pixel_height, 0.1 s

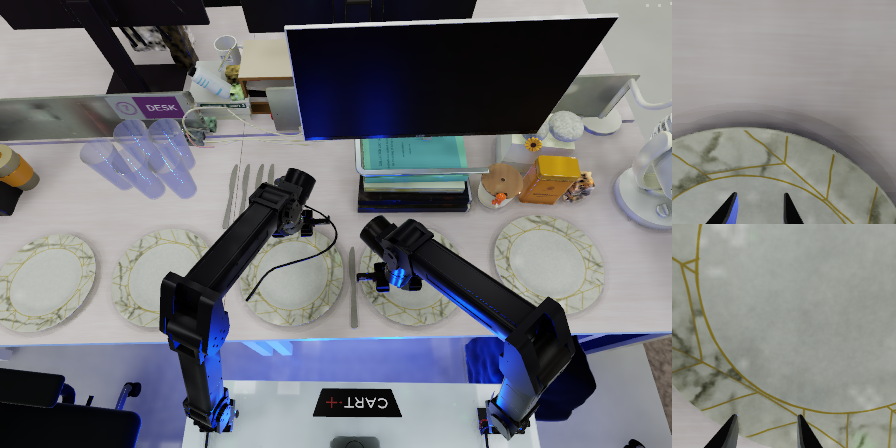R 98 854 253, 1 100 -1, 100 -1 3, 27. L -133 855 400, -1 97 25, 100 1 2, 24. Camera 927, -4 90 43, 100 4 0

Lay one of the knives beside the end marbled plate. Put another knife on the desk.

R384287070500501501499 L288222067499502499501
